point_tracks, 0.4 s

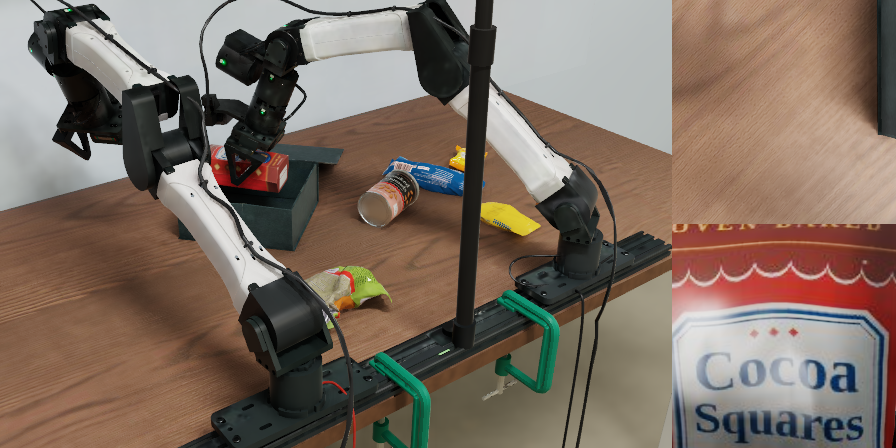R -155 -95 1398, -37 76 53, 24 -47 85, 73. L -354 -113 1314, 10 60 80, 98 10 -19, 91. Camera 696, 0 -87 -49
0: (267.5, 108.7, 1.334)
1: (235.1, 179.8, 1.358)
2: (253.6, 156.9, 1.437)
10: (88.3, 99.2, 1.219)
11: (146.0, 156.2, 1.304)
12: (81.7, 150.3, 1.325)

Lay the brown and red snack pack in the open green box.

0: (271.7, 134.5, 1.353)
1: (241.9, 204.9, 1.378)
2: (259.9, 181.8, 1.455)
10: (88.3, 99.1, 1.218)
11: (146.1, 156.1, 1.303)
12: (81.7, 150.3, 1.325)
